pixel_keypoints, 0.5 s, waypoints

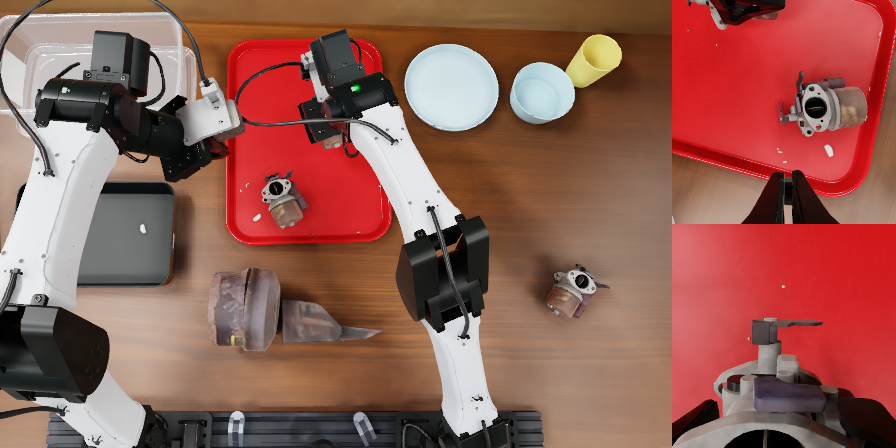R -13 -191 866, -19 -13 97, 92 -37 13, 63. L -173 -109 726, 52 6 85, 31 92 -25, 6. Camera 877, 5 -22 -97

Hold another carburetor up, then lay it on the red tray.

R500339539479358538500346532 L311356485384388485381369482
